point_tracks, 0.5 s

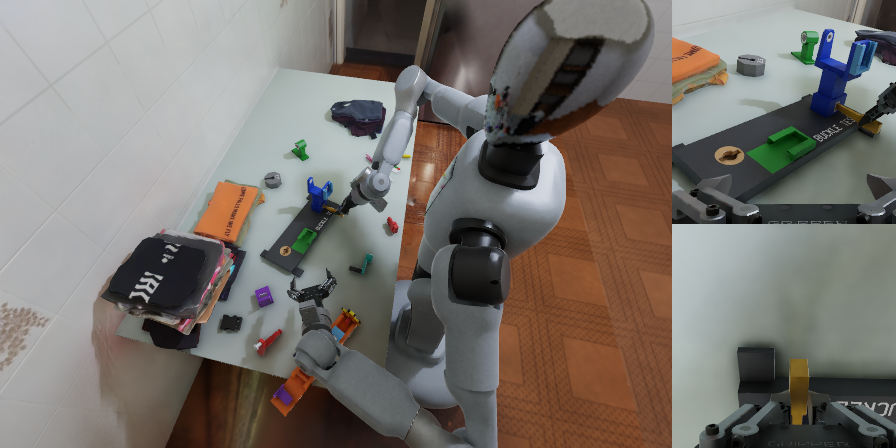R 5 -47 1249, -42 28 86, -50 73 -48, 13. L -81 151 982, -14 -51 85, 96 -27 -1, 102. Camera 1041, 0 -57 -82
0: (351.0, 202.0, 1.146)
1: (339.2, 209.3, 1.257)
2: (335.1, 215.1, 1.241)
10: (313.3, 299.4, 0.881)
11: (329.0, 266.9, 0.982)
12: (291.7, 277.3, 0.983)

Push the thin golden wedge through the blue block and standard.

0: (348.1, 200.4, 1.149)
1: (335.7, 209.0, 1.257)
2: (333.2, 212.5, 1.248)
10: (313.3, 299.4, 0.881)
11: (329.0, 267.0, 0.982)
12: (291.7, 277.3, 0.983)
